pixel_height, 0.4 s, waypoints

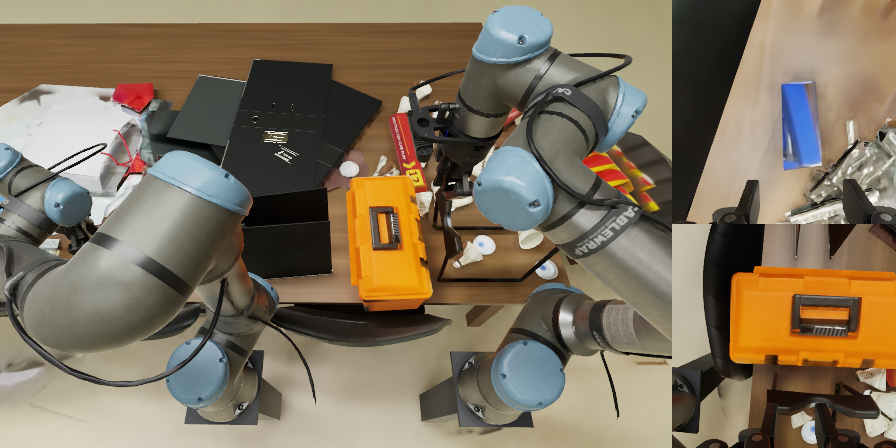R 187 596 399, -6 100 -1, -9 0 100, 28. L -580 840 414, 0 100 0, -36 0 93, 57. Camera 993, -1 88 48, 100 1 0

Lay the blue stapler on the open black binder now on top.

R442188398500500500499 L094247132499498500501
